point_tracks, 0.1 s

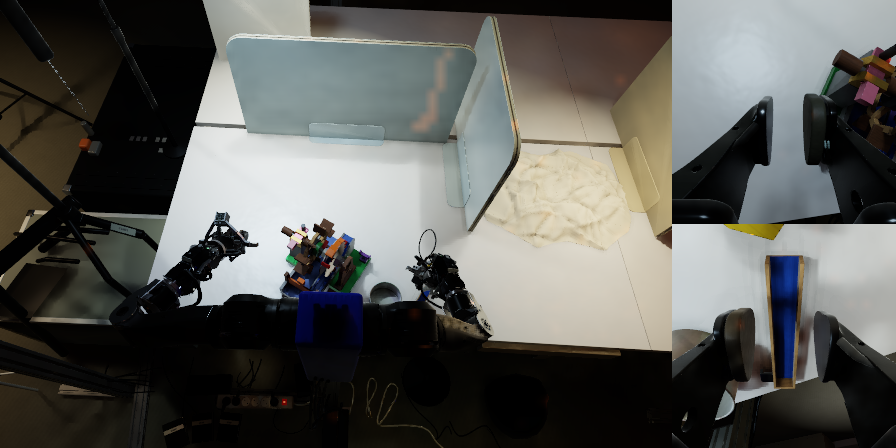R 286 210 1285, -2 49 87, 84 48 -25, 40. L -274 34 1164, 20 -24 95, 98 4 -20, 21. Camera 1278, 1 -48 -88
0: (435.7, 276.4, 1.180)
1: (418.4, 285.8, 1.293)
2: (435.6, 295.8, 1.277)
10: (219.8, 248.2, 1.050)
11: (246.5, 236.1, 1.159)
12: (233.1, 235.5, 1.168)

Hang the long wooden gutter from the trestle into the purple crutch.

0: (435.5, 276.7, 1.181)
1: (418.0, 285.6, 1.294)
2: (435.4, 295.7, 1.279)
10: (219.8, 248.2, 1.050)
11: (246.6, 236.1, 1.159)
12: (233.0, 235.5, 1.168)
